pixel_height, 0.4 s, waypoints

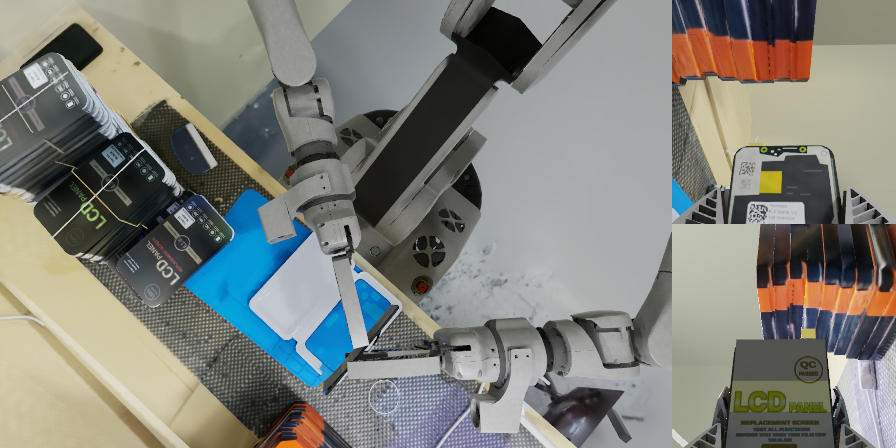R 28 564 -52, 24 0 -97, 0 100 -1, 66. L 28 564 -93, -100 -1 -7, 1 -100 1, 70. Base. Camera 702, 0 99 17, 100 0 0

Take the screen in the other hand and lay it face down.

R358332136500500500523 L357364138500500500495 B500500500
